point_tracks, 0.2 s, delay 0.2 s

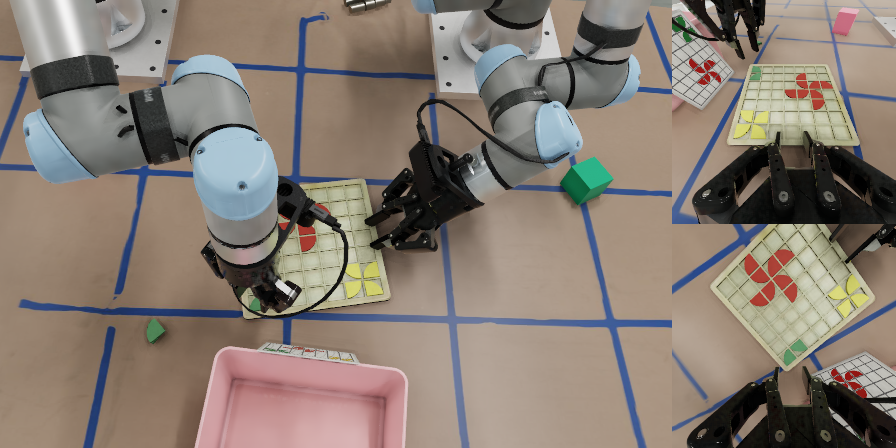R -113 100 816, -7 49 87, 85 48 -20, 40. L 62 13 919, -74 43 52, -16 -86 48, 39. Camera 817, 7 -50 -87
0: (249.2, 258.2, 0.712)
1: (236.6, 285.8, 0.822)
2: (272.1, 307.5, 0.810)
10: (440.1, 197.6, 0.857)
11: (372.2, 216.1, 0.934)
12: (379.6, 249.1, 0.905)

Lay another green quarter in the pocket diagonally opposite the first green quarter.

0: (196.6, 276.2, 0.707)
1: (187.4, 308.6, 0.812)
2: (229.5, 316.2, 0.811)
10: (440.1, 197.6, 0.857)
11: (372.3, 216.2, 0.933)
12: (379.6, 248.9, 0.905)
